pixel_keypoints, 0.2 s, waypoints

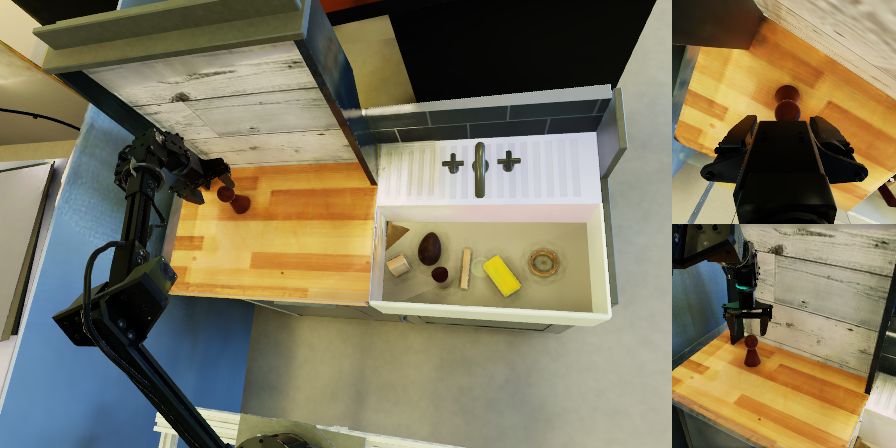R -208 -61 760, 29 30 91, 87 -47 -12, 53. Camera 792, -30 -30 -91

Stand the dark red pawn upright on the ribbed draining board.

R340401505366461504400433505
